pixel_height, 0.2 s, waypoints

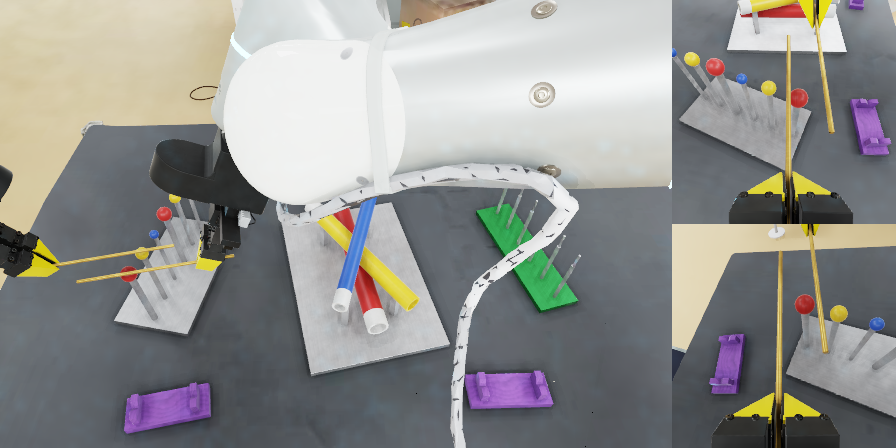R -157 451 338, -43 87 -24, -20 16 97, 3. L -352 450 330, 46 88 9, 20 -1 -98, 4. Camera 592, -1 75 66, 100 1 0

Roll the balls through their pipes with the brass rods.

R203262138502500500497 L043267139501499501496
